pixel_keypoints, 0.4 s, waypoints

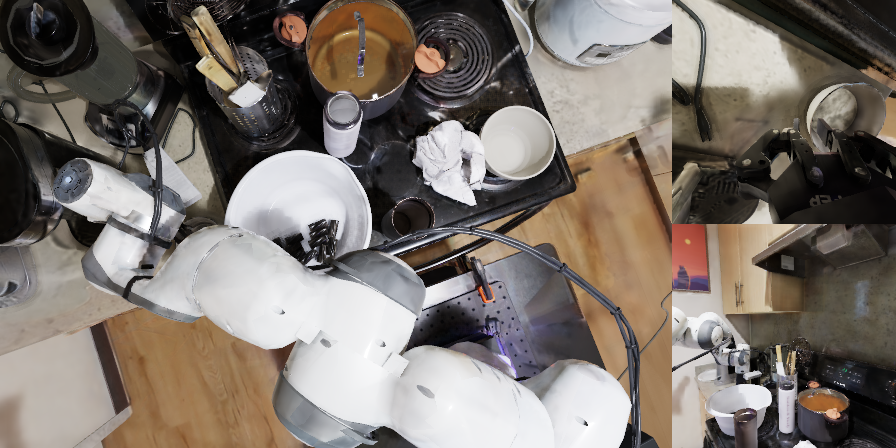R -347 0 922, 11 18 98, 68 71 -21, 29. Camera 916, 0 -7 -100

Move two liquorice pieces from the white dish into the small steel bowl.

R318474341346482363352511362
